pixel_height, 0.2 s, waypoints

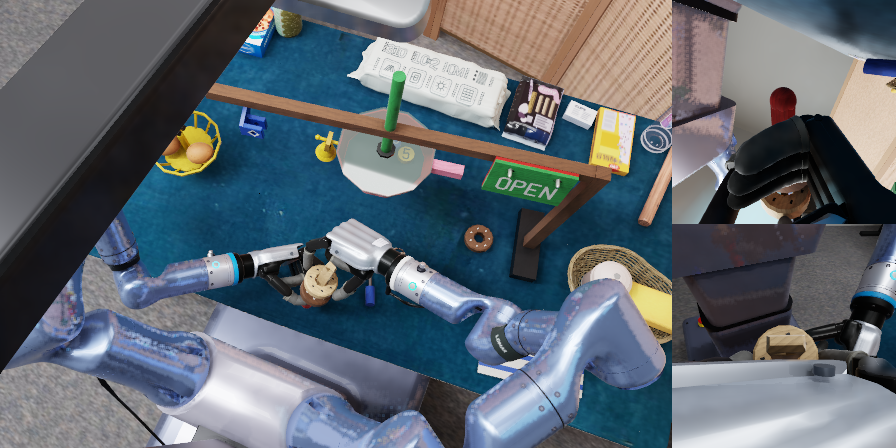R -21 909 233, -60 65 -47, -68 -10 73, 57, tips -23 68 136, -29 143 136, -29 83 76, -47 87 73, -63 88 64. L -44 983 222, 69 -7 -72, 71 26 66, 18, tips 32 88 132, 37 127 130, 36 85 76, 53 87 71, 70 91 66. Camera 1083, 0 94 35, 100 0 0

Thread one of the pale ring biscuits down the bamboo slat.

R323280170499500500522t500494501i500507500 L312295100500500500482t500500500i500501500
